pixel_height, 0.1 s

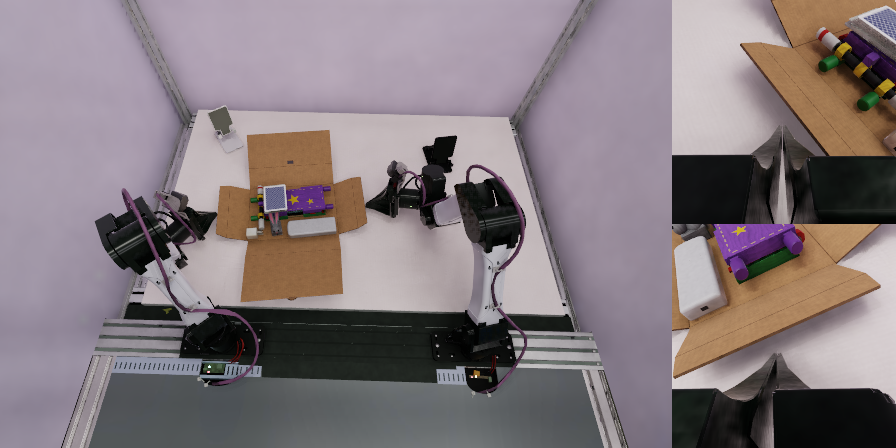R 103 900 581, -96 16 22, 25 19 95, 0. L -352 895 541, 52 13 84, 85 -18 -50, 0. Camera 930, 0 87 49, 100 0 0

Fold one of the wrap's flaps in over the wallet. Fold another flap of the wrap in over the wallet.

R363199048508497502500 L219211044501505501500
